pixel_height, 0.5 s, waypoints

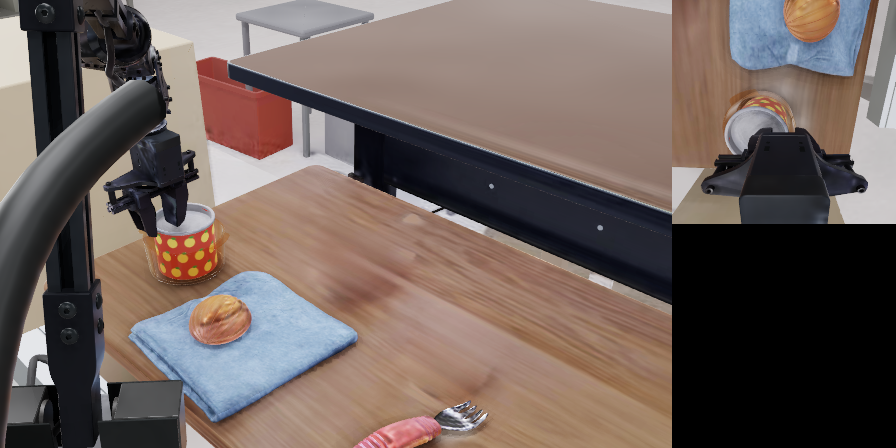R -175 345 615, 2 100 1, -67 2 -74, 23. Camera 418, 0 50 87, 100 0 0

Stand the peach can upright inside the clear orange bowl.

R151191105501499500502
